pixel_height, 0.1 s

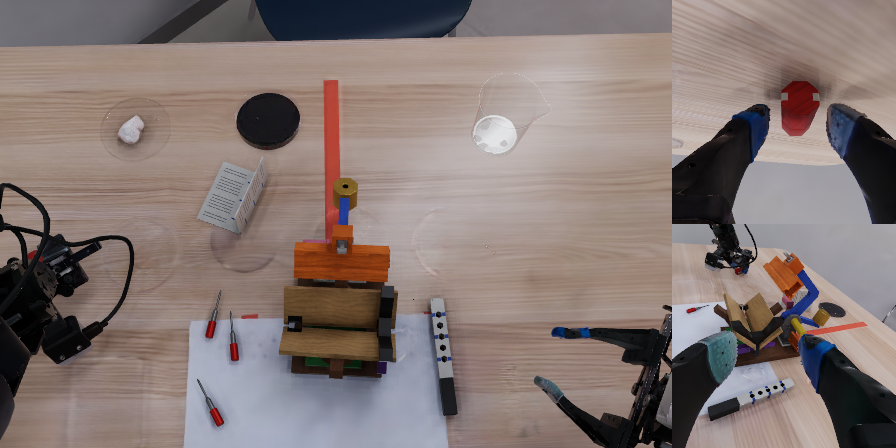R 194 628 96, -91 5 42, 41 -16 90, 40. L -356 801 226, -27 86 42, -85 0 -53, 36. Camera 814, 0 94 33, 100 0 0

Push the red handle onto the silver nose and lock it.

R550357186500500500499 L041269013499500499497
